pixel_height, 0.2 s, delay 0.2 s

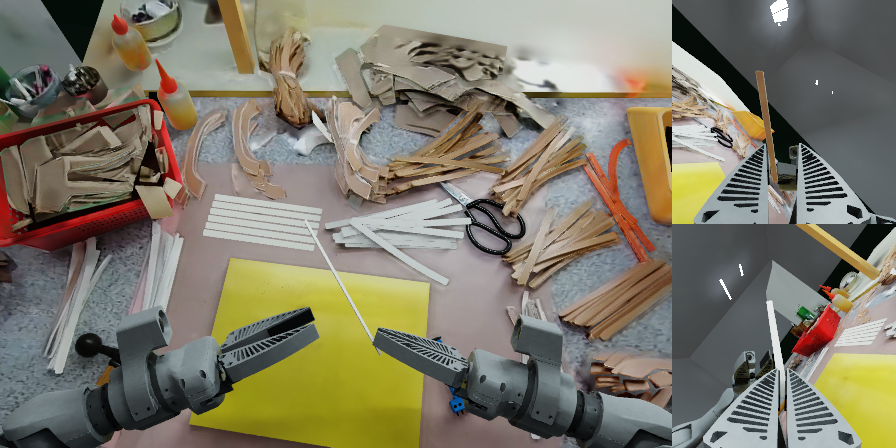R 37 672 169, -93 -7 36, 15 82 55, 7. L -66 623 174, 93 -9 36, 18 -73 -66, 38. Camera 834, -4 89 45, 100 4 0

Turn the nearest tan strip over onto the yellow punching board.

R390349171496503508497 L315315216498507490495
